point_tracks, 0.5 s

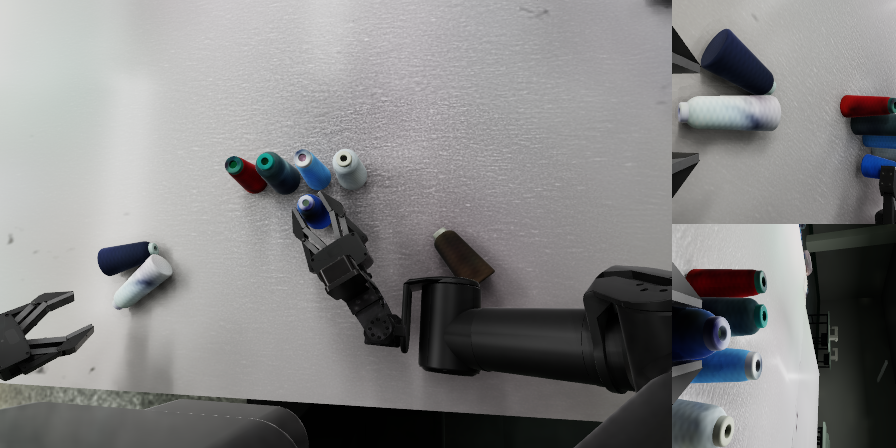R -37 -23 647, -48 -80 37, 84 -53 -5, 39. L -420 147 677, 67 -35 65, 62 75 -24, 59. Camera 698, -17 -16 -97
0: (350.4, 274.0, 0.603)
1: (296.1, 219.3, 0.648)
2: (328.3, 198.7, 0.645)
10: (-12.6, 355.6, 0.598)
11: (89.2, 334.3, 0.667)
12: (66.0, 295.2, 0.686)

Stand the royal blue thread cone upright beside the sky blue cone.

0: (347.5, 267.2, 0.615)
1: (305.0, 207.0, 0.659)
2: (315.6, 200.2, 0.658)
10: (12.8, 345.1, 0.622)
11: (108.6, 325.9, 0.691)
12: (85.5, 287.8, 0.710)
